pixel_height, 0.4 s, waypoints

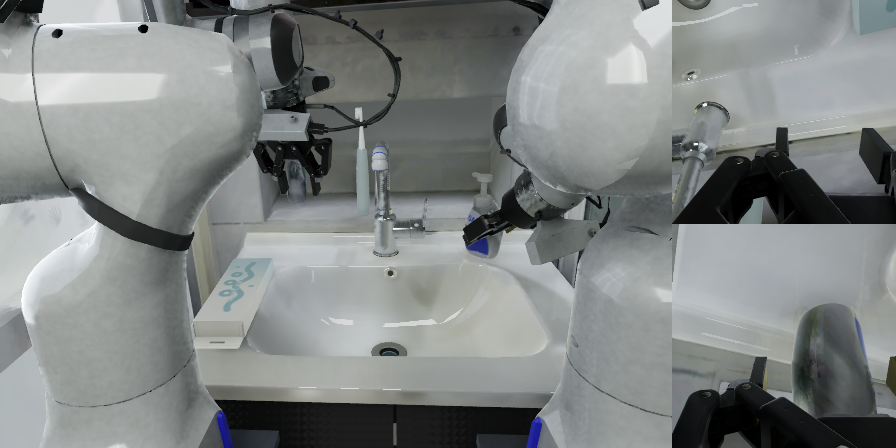R 271 336 840, -24 66 71, -92 8 -39, 89. L -75 222 819, 9 95 29, -95 0 31, 58. Camera 375, -2 34 94, 100 5 0

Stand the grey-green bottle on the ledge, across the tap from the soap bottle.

R487233043501500500500 L303189152501497503496
